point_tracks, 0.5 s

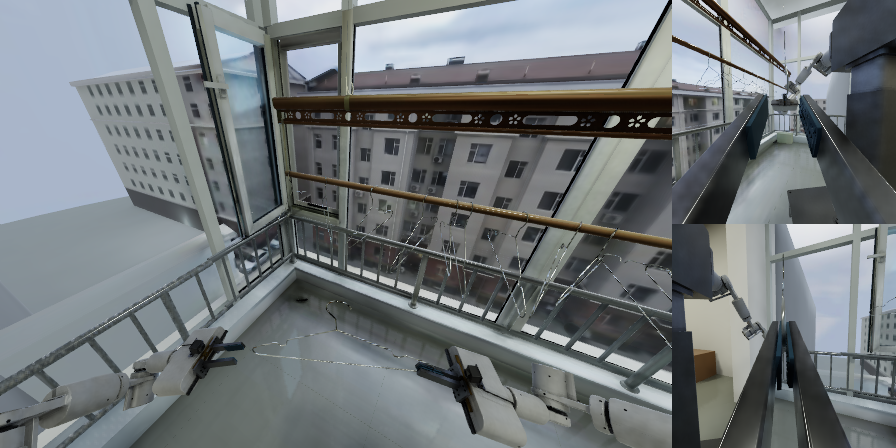R 189 314 459, -93 -36 -6, 13 -47 87, 2. L -250 321 530, 93 -25 -26, -12 48 -87, 28. Base. Camera 508, 0 -88 -47
0: (473.5, 387.6, 0.466)
1: (424.9, 375.6, 0.450)
2: (422.4, 364.5, 0.469)
10: (198.2, 357.5, 0.561)
11: (229.7, 363.5, 0.509)
12: (240.0, 344.0, 0.551)
base: (0.000, 0.000, 0.000)

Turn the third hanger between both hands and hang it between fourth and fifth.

0: (473.4, 387.5, 0.466)
1: (424.7, 374.9, 0.451)
2: (422.5, 365.0, 0.468)
10: (200.1, 357.6, 0.560)
11: (232.0, 363.8, 0.507)
12: (242.2, 344.1, 0.549)
base: (0.000, 0.000, 0.008)
